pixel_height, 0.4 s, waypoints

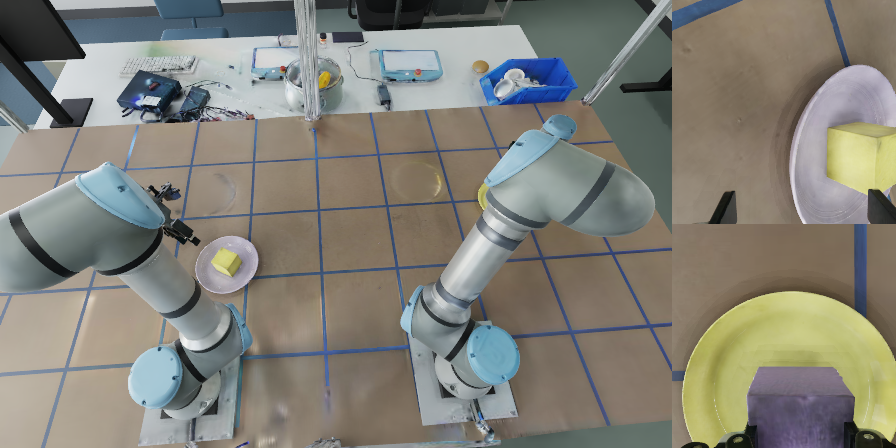R 593 975 685, 0 100 1, 100 0 7, 51. L -453 971 491, 53 81 -25, 73 -58 -35, 88. Camera 1038, 0 87 50, 100 0 0

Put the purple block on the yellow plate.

R508196045500500500460 L192243066
